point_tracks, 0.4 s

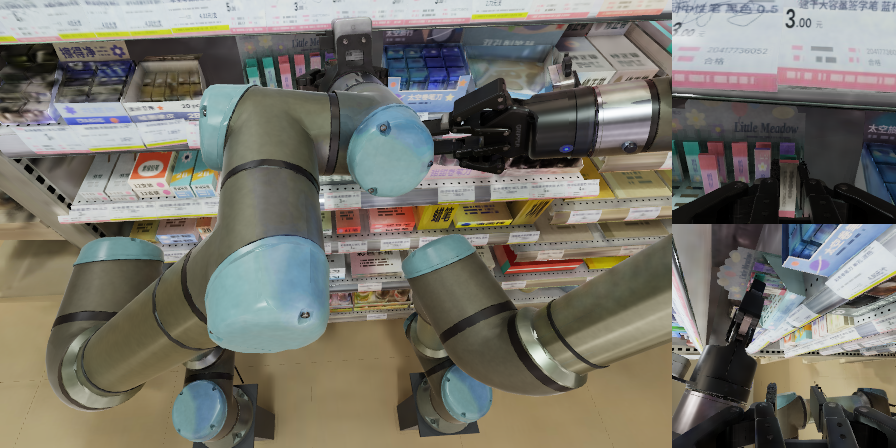R 128 -114 446, -90 0 43, 37 52 77, 32. L -2 -244 528, -15 -60 78, 99 -14 8, 16. Camera 1625, -1 -56 -83
0: (535.1, 127.7, 0.394)
1: (428.2, 124.4, 0.426)
2: (434.0, 152.6, 0.466)
10: (348.3, 92.9, 0.434)
11: (346.0, 69.4, 0.529)
12: (323.7, 71.7, 0.526)

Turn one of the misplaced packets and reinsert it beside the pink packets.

0: (535.0, 127.8, 0.394)
1: (428.1, 124.4, 0.426)
2: (434.0, 152.6, 0.466)
10: (350.3, 86.5, 0.408)
11: (342.9, 63.4, 0.503)
12: (329.8, 64.6, 0.501)
